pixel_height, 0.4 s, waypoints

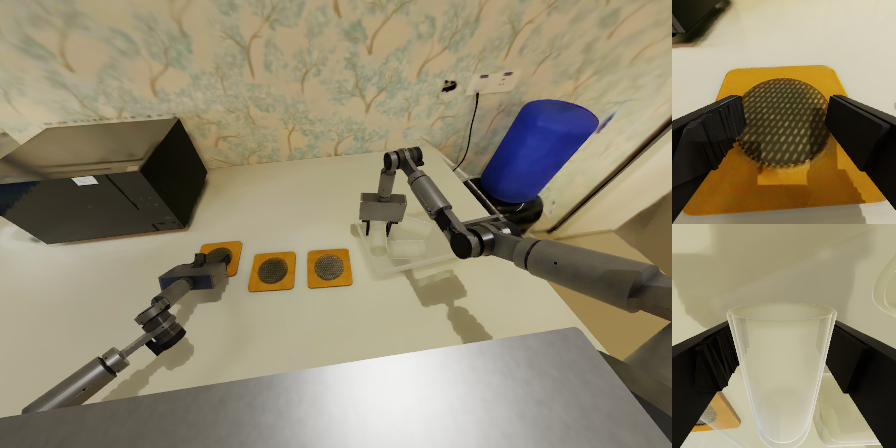R 143 649 533, 0 100 0, 100 0 -8, 62. L -419 658 418, -5 58 81, 100 0 6, 72. Base. Head -8 49. Camera 683, -1 75 66, 100 1 0

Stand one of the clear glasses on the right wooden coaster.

R378227057500500500488 L215266025500501500500 B500500500 E500500
